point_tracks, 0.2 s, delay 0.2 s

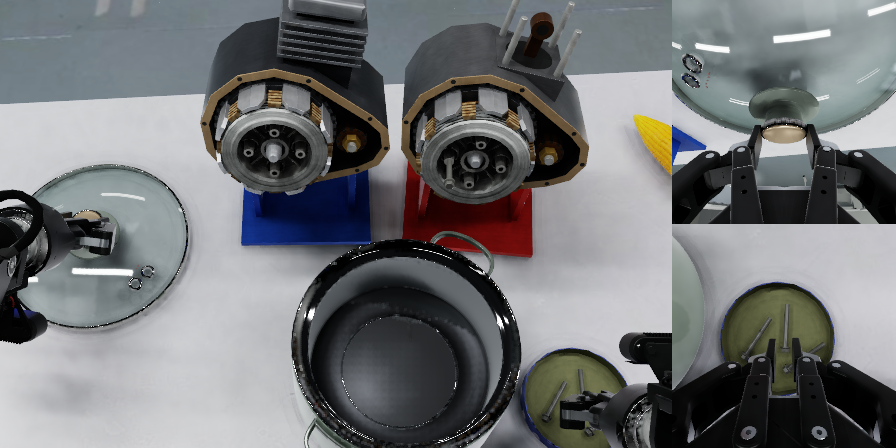R 287 194 851, -2 6 100, 100 3 2, 17. L -306 -1 947, 11 -12 99, -98 -17 9, 45. Camera 902, 0 -46 -89
0: (643.3, 423.5, 0.731)
1: (581.2, 401.3, 0.851)
2: (614.9, 402.0, 0.851)
10: (36.2, 237.4, 0.829)
11: (59.3, 218.9, 0.950)
12: (109.9, 228.1, 0.944)

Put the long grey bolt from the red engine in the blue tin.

0: (653.8, 402.4, 0.713)
1: (573.5, 373.8, 0.828)
2: (604.2, 379.9, 0.834)
10: (18.0, 214.0, 0.783)
11: (62.9, 200.6, 0.902)
12: (79.4, 203.5, 0.900)
